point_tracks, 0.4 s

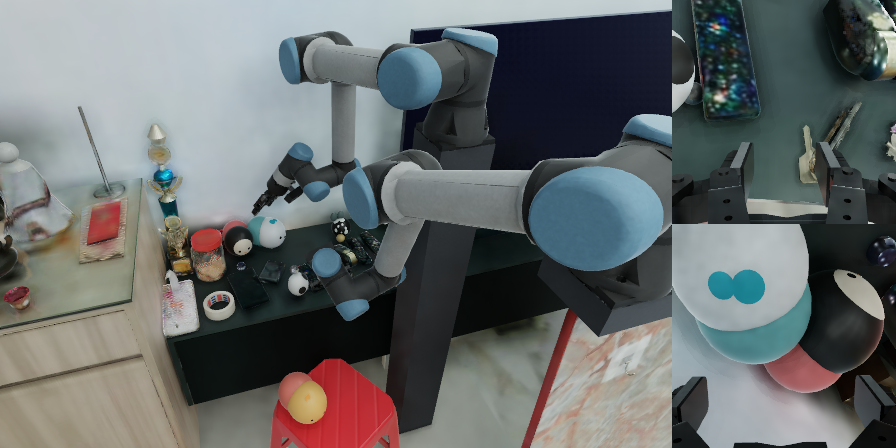R -268 -57 1619, -55 62 56, -40 40 -83, 85. L -14 181 1437, 4 29 96, 90 -43 9, 38. Camera 1212, 0 -81 -59
0: (277.5, 186.1, 1.551)
1: (269.1, 203.0, 1.662)
2: (253.5, 213.7, 1.576)
10: (329.6, 273.7, 1.322)
11: (339.6, 276.5, 1.440)
12: (323.4, 284.6, 1.434)

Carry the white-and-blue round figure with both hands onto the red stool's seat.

0: (277.5, 186.1, 1.551)
1: (269.1, 203.0, 1.662)
2: (253.5, 213.7, 1.575)
10: (335.7, 259.0, 1.351)
11: (345.3, 262.5, 1.469)
12: (329.4, 270.2, 1.464)
